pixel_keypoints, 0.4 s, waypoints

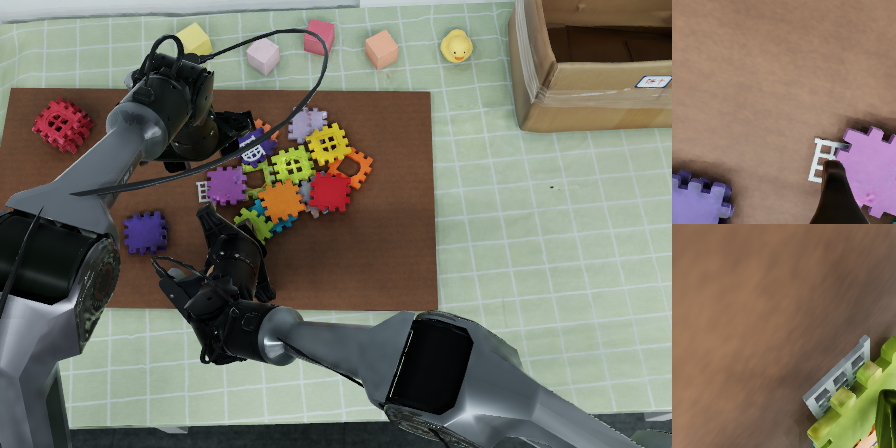R -121 7 996, 0 -44 90, -50 -78 -38, 0. L -170 -87 980, -4 23 97, 94 -31 11, 39. Camera 971, 0 -34 -94

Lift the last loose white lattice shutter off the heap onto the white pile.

R398578505415522506407504506 L393328508416364509378391505
